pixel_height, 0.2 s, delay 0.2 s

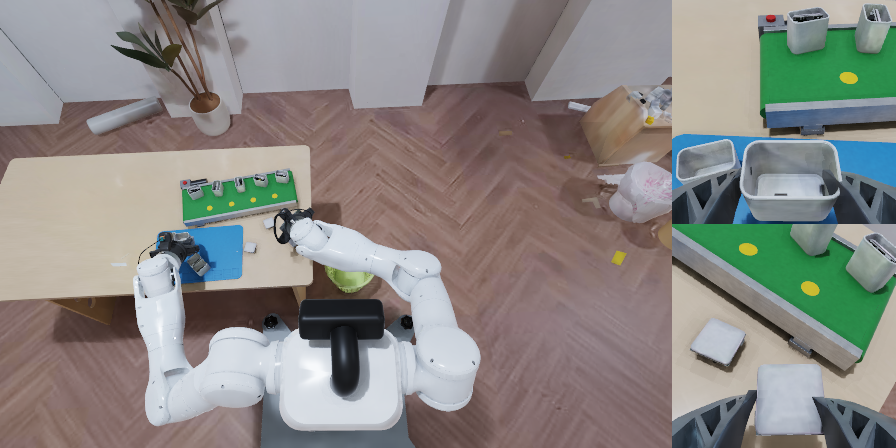R -163 1142 601, -37 70 61, 70 -22 68, 37. L -519 1134 522, -9 64 76, 99 -1 13, 46. Camera 1227, -1 89 46, 100 1 0

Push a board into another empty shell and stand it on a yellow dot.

R290219123536410457493 L215239122499565502494
